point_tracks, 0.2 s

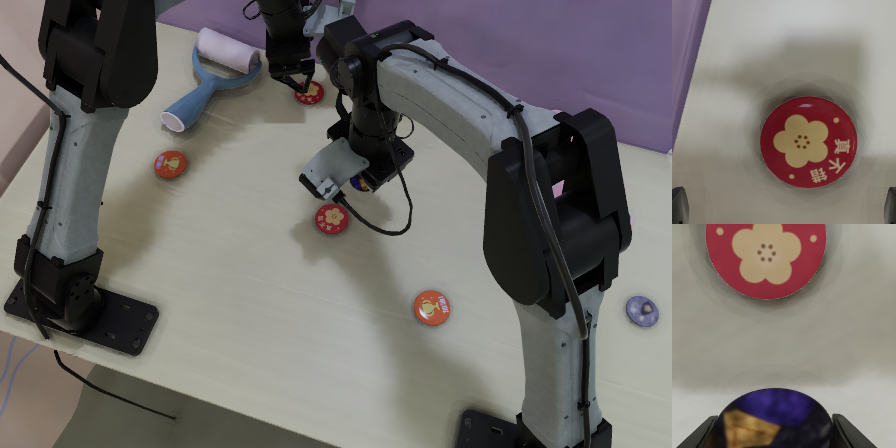R 41 -70 761, -4 41 91, -68 -68 28, 43. L -55 -254 850, 19 38 91, 3 92 -39, 77. Camera 711, 2 -44 -90
0: (373.2, 127.5, 0.651)
1: (380.1, 190.1, 0.752)
2: (349.5, 161.1, 0.769)
10: (281.2, 10.7, 0.741)
11: (302.2, 90.9, 0.831)
12: (301.9, 42.4, 0.869)

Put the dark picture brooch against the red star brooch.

0: (364.4, 140.6, 0.671)
1: (372.3, 200.8, 0.770)
2: (344.8, 174.9, 0.788)
10: (280.5, 20.1, 0.752)
11: (301.5, 100.3, 0.838)
12: (300.9, 53.3, 0.880)
